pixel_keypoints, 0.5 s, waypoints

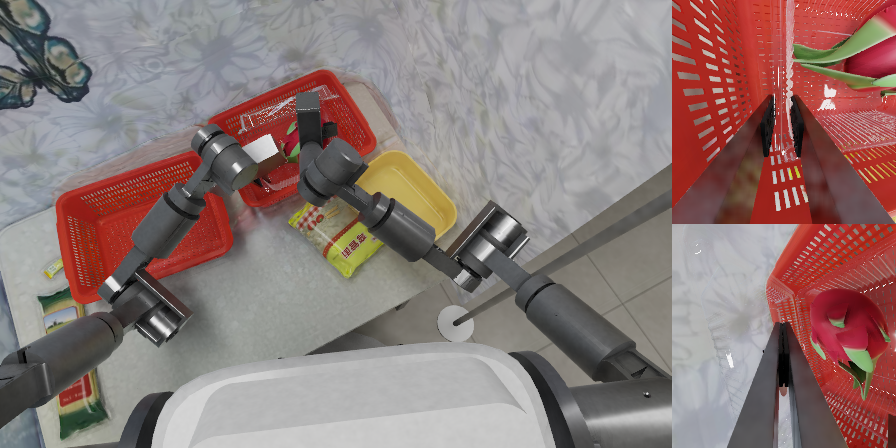R -58 -244 979, -7 -60 79, 5 79 61, 0. L -173 -104 1044, 12 11 99, 89 -45 -6, 14. Camera 997, 0 -36 -93

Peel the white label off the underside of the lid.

R475372500473329500474342500 L411432502436438503416457502
